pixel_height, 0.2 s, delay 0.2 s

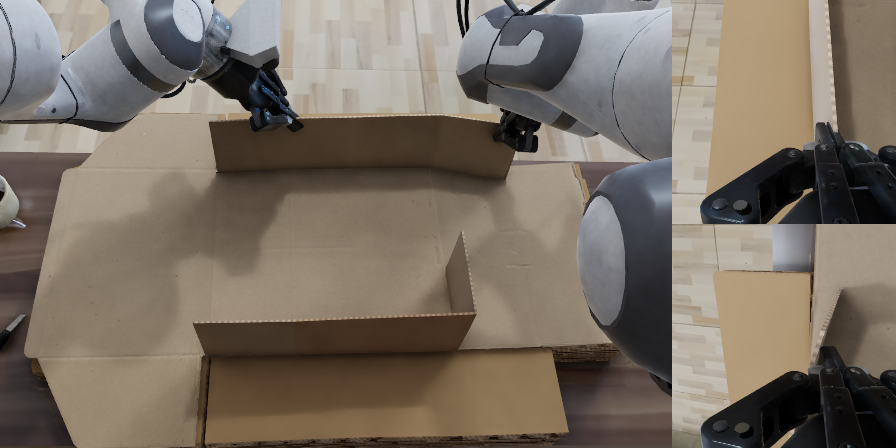R 279 734 642, -9 97 22, 2 22 -97, 1. L -29 740 660, 61 79 1, 4 -1 -100, 4. Camera 899, 4 84 55, 100 -5 0

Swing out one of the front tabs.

R505126163503498500499 L293125155501499500496
